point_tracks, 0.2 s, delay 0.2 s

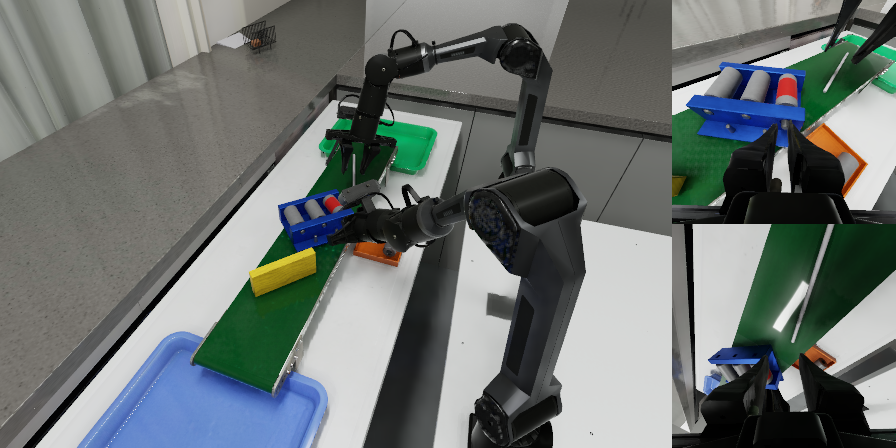R 42 -129 940, -20 85 48, 95 5 31, 38. L 28 -2 861, -42 -7 91, 86 -34 37, 9. Camera 683, 0 -74 -67
0: (366.9, 115.9, 0.882)
1: (342.4, 166.2, 0.932)
2: (366.2, 168.5, 0.949)
10: (378.7, 227.4, 0.753)
11: (355.3, 220.9, 0.867)
12: (343.4, 225.6, 0.856)

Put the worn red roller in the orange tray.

0: (372.5, 118.0, 0.868)
1: (343.4, 169.4, 0.883)
2: (364.7, 174.4, 0.916)
10: (378.7, 227.4, 0.753)
11: (353.4, 221.6, 0.865)
12: (345.3, 224.9, 0.858)
